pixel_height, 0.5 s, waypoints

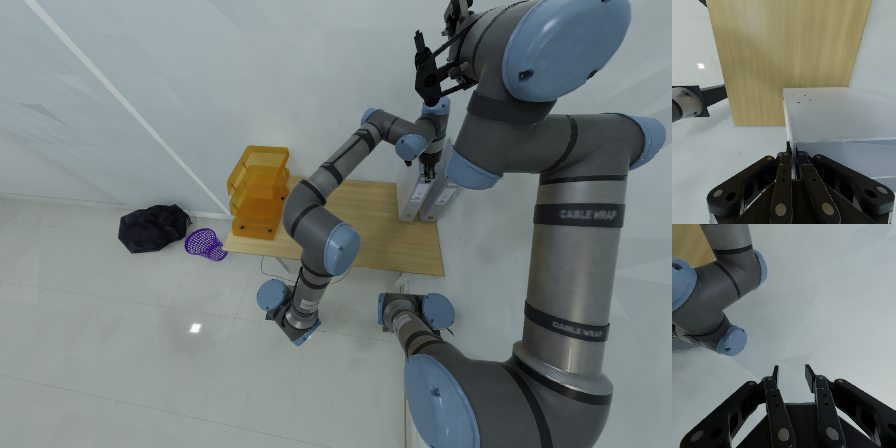R 229 154 518, 10 26 96, -48 -83 27, 44. L 357 604 571, 27 96 -1, 11 -2 99, 4. Camera 963, -4 86 52, 100 4 0

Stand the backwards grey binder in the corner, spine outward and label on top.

R451044810500500500499 L432181337502502499496
